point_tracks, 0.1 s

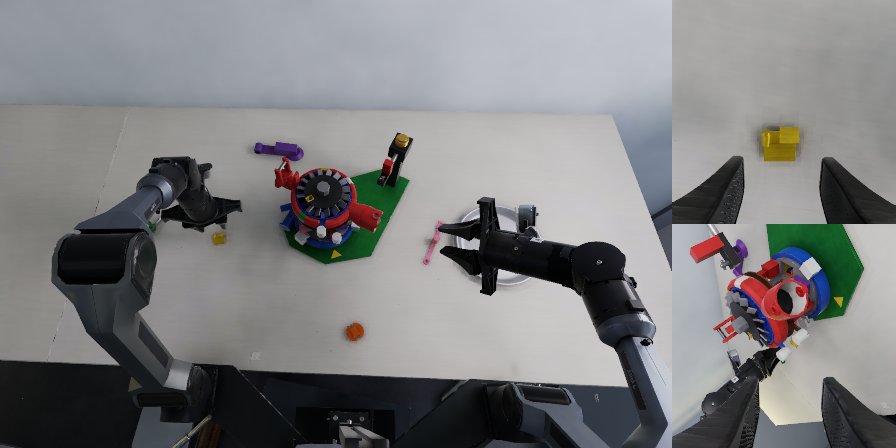R 194 27 678, -69 -16 71, 16 92 36, 35. L -279 1 890, 1 42 91, 99 -14 5, 42. Camera 871, 0 -42 -91
0: (519.6, 254.3, 0.593)
1: (447.6, 224.8, 0.668)
2: (449.4, 253.8, 0.688)
10: (194.6, 199.3, 0.781)
11: (226.1, 222.5, 0.892)
12: (198.4, 226.3, 0.889)

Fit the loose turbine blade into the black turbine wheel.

0: (519.6, 254.4, 0.594)
1: (447.5, 224.9, 0.668)
2: (449.3, 254.1, 0.688)
10: (195.4, 199.8, 0.786)
11: (226.4, 223.5, 0.897)
12: (198.6, 227.1, 0.893)
